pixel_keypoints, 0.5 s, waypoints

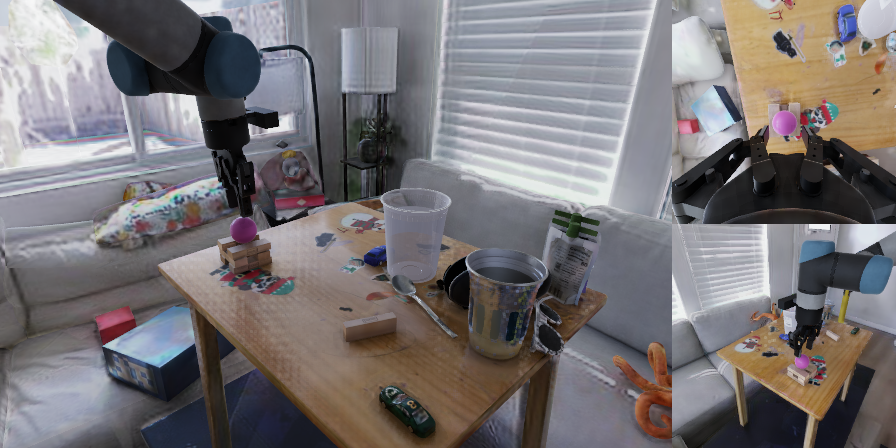R -174 -37 786, 7 91 41, 55 30 -78, 51. Camera 388, -2 -92 -39

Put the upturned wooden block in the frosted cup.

R342346455398411466402423470
